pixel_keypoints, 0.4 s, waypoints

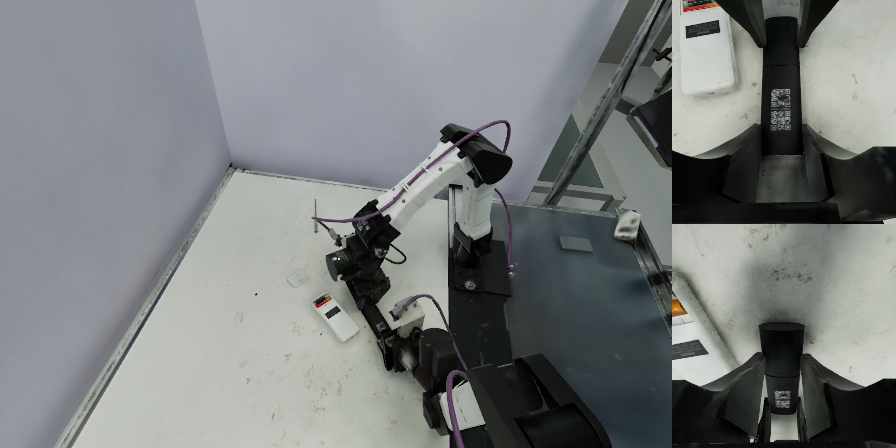R 74 182 925, -7 55 83, 91 -32 28, 32. L 120 258 866, -40 -33 85, 90 -32 30, 40. Camera 826, 1 -68 -73

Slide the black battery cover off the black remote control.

R536578526520605534536595529 L586737499562684501547694508
